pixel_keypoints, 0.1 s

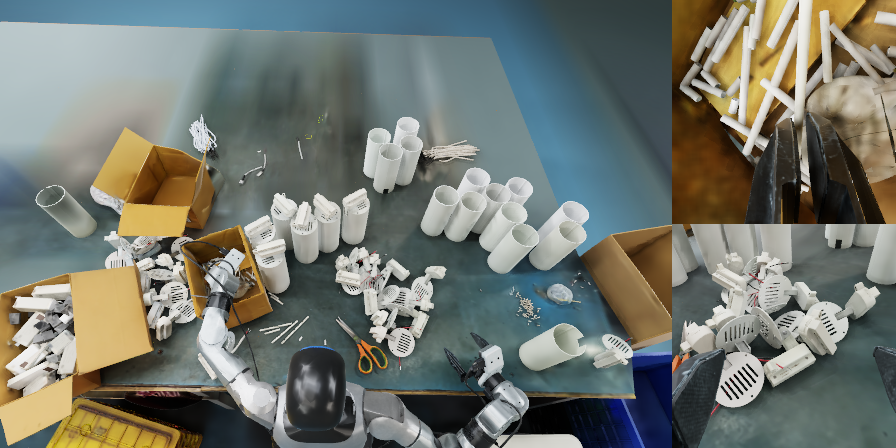R 325 311 931, -45 -57 69, 89 -33 31, 82. L -358 173 1150, -18 16 97, 83 55 7, 4. Camera 1123, 3 -54 -84

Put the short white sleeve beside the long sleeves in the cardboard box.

R658737500 L385579500396585501384575500
